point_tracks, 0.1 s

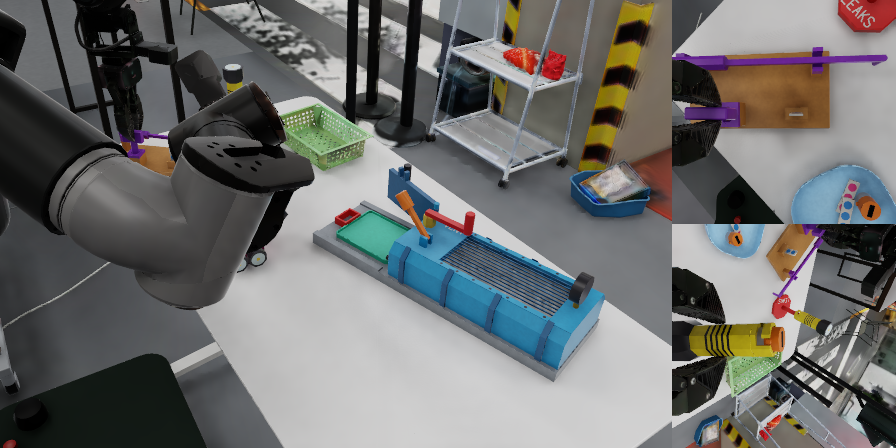R -137 -158 1059, 2 -19 98, 87 -48 -11, 34. L -445 -195 1348, -1 83 56, -19 54 -82, 13. Camera 722, 0 -81 -59
0: (244.4, 135.2, 0.941)
1: (242.6, 139.9, 1.062)
2: (269.6, 124.1, 1.056)
10: (122.3, 82.2, 1.282)
11: (129.0, 138.0, 1.335)
12: (136.0, 131.6, 1.362)

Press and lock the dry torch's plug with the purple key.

0: (244.5, 135.2, 0.941)
1: (251.2, 134.8, 1.060)
2: (261.2, 129.0, 1.058)
10: (122.2, 82.2, 1.282)
11: (130.4, 136.7, 1.340)
12: (134.6, 132.8, 1.357)
